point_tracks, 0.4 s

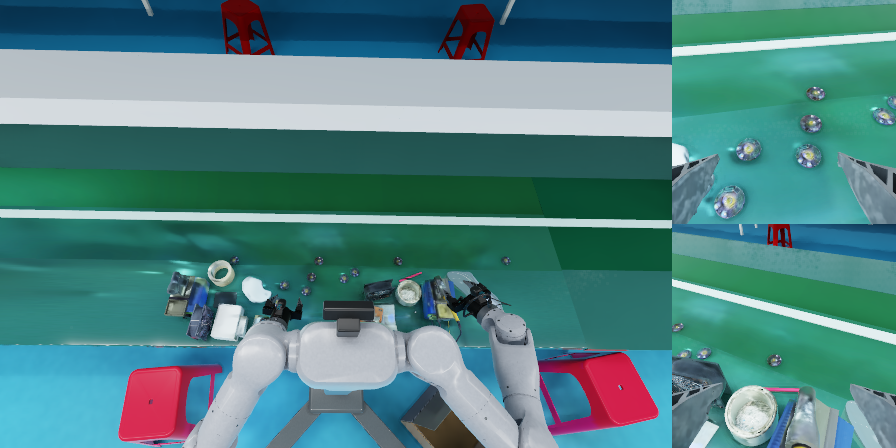R 417 220 1188, -33 -40 86, 93 -32 20, 82. L -184 289 1300, 10 -40 91, 99 13 -5, 83. Camera 1436, 2 -48 -88
0: (478.5, 307.6, 1.085)
1: (442.4, 292.0, 1.177)
2: (467.3, 281.6, 1.198)
10: (280.3, 320.1, 1.190)
11: (301.2, 301.3, 1.297)
12: (274.9, 297.5, 1.302)

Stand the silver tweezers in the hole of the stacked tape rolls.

10: (288.3, 322.0, 1.201)
11: (313.4, 309.4, 1.301)
12: (289.6, 298.5, 1.318)
